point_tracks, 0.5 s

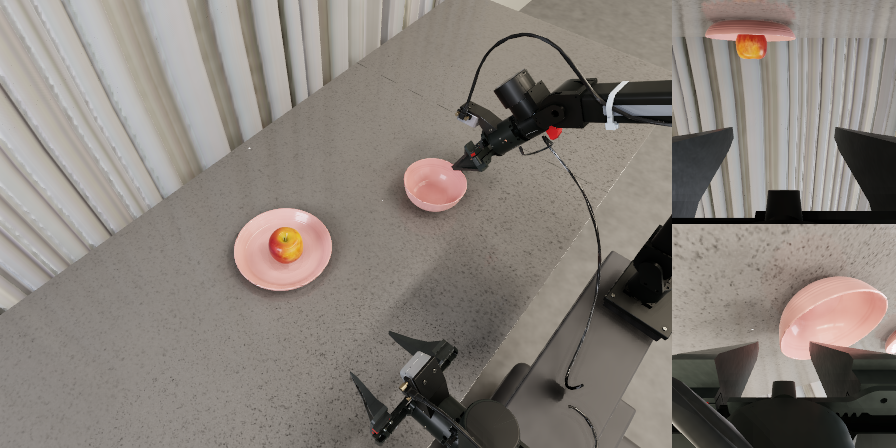R 265 -130 987, -56 34 75, -60 46 -65, 52. L 59 197 694, -72 -54 45, -70 59 -41, 84. Camera 792, 0 -59 -81
0: (511.3, 134.0, 0.896)
1: (470.0, 155.4, 1.010)
2: (455.5, 168.4, 0.963)
10: (442.8, 416.6, 0.640)
11: (352.0, 383.6, 0.672)
12: (398.8, 333.9, 0.715)

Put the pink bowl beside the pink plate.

0: (490.5, 145.6, 0.933)
1: (448.6, 168.0, 1.034)
2: (442.2, 173.6, 1.013)
